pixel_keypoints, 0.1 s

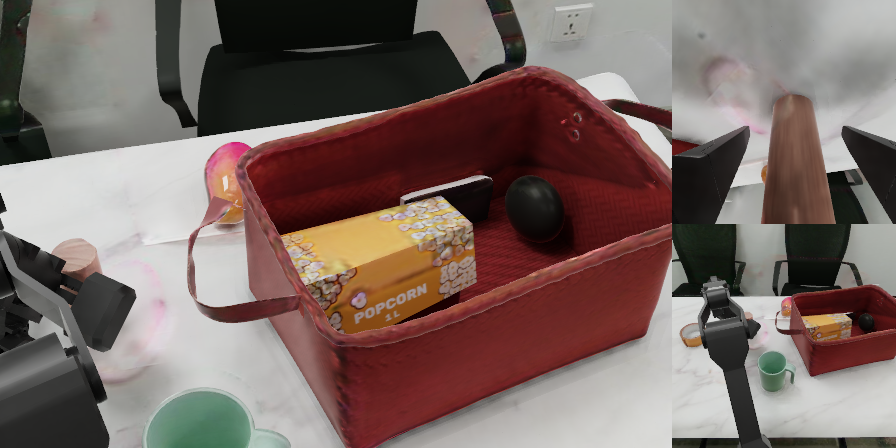R -253 76 890, 27 32 91, -87 -32 37, 84. Camera 720, 0 -71 -71

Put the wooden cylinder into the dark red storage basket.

R172556492288637492205577494
